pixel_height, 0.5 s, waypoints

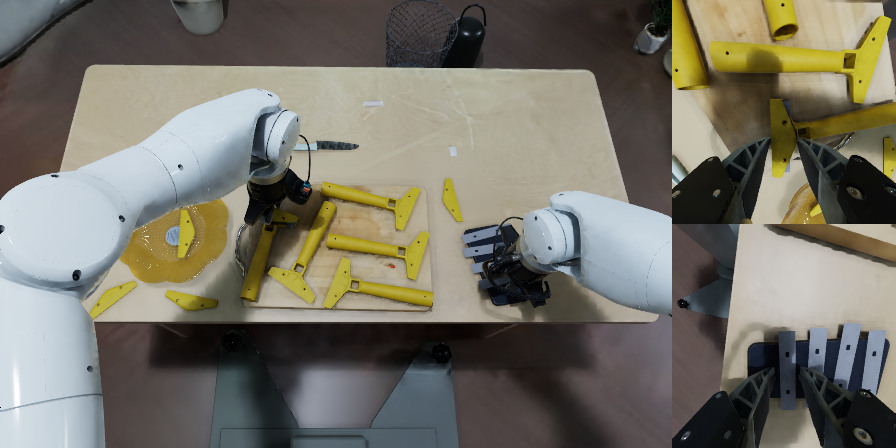R 337 829 230, 0 100 0, -26 0 97, 27. L -108 800 350, -3 100 -8, -40 -9 -91, 30. Camera 851, 2 93 38, 100 -2 0

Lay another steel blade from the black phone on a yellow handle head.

R506278022500500500489 L272212051500501500515
